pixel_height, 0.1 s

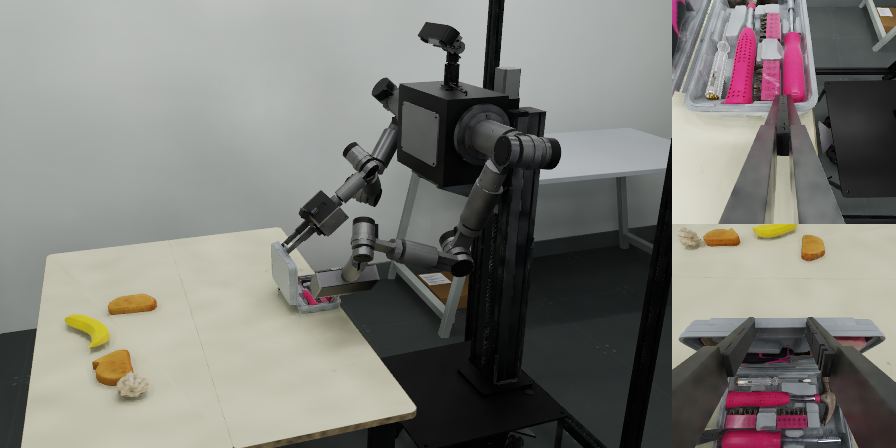R -130 707 1763, -73 63 -26, -33 0 94, 39. L -11 837 1698, -24 70 67, 94 0 33, 0. Camera 872, 0 34 94, 100 0 0

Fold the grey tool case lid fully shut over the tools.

R294245165501500498490
